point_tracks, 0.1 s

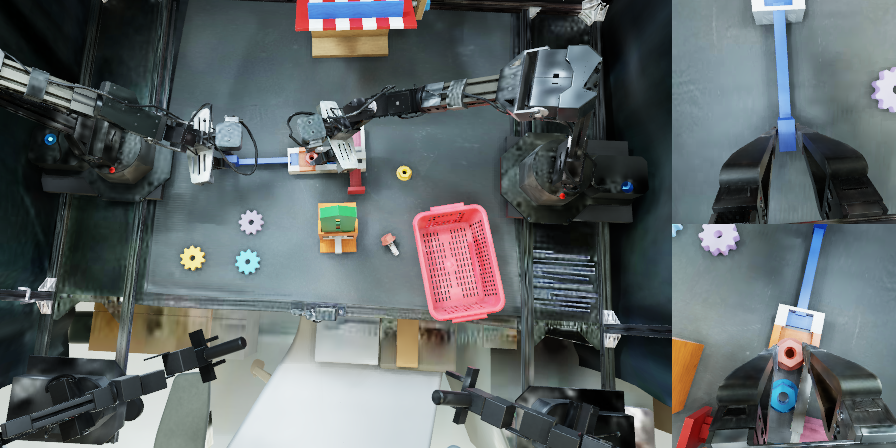R -53 -149 1042, -62 33 71, -30 -94 18, 21. L -233 -142 1050, 44 15 89, 4 98 -18, 16. Camera 1048, 0 -18 -98
0: (347.0, 130.3, 0.958)
1: (314.7, 164.8, 1.039)
2: (309.2, 147.6, 1.046)
10: (191.8, 143.6, 0.944)
11: (230.3, 167.5, 1.047)
12: (230.3, 151.9, 1.053)

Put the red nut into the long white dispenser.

0: (344.2, 130.0, 0.960)
1: (310.4, 161.5, 1.041)
2: (306.4, 149.0, 1.046)
10: (191.4, 144.2, 0.945)
11: (229.3, 164.6, 1.050)
12: (229.2, 155.7, 1.054)
